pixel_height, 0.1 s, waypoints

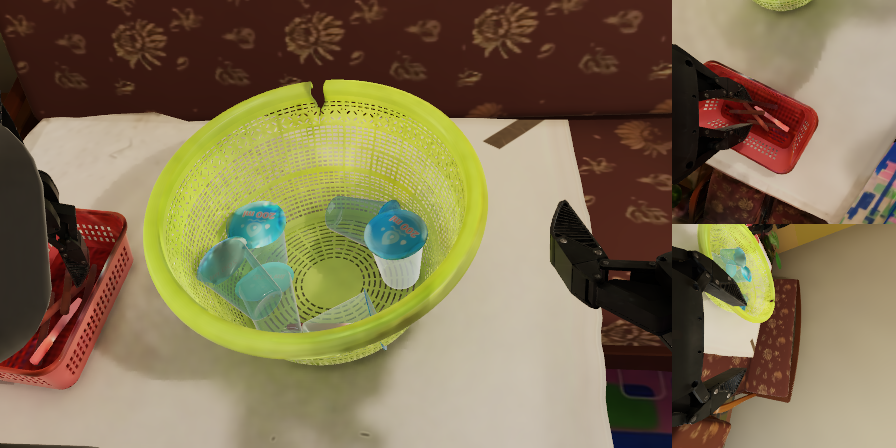R 176 413 351, -16 28 95, 99 -1 17, 108. L -416 644 469, -13 99 -1, -96 -13 -26, 43. Camera 698, -9 77 63, 99 12 0

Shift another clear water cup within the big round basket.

L041240132500500500532
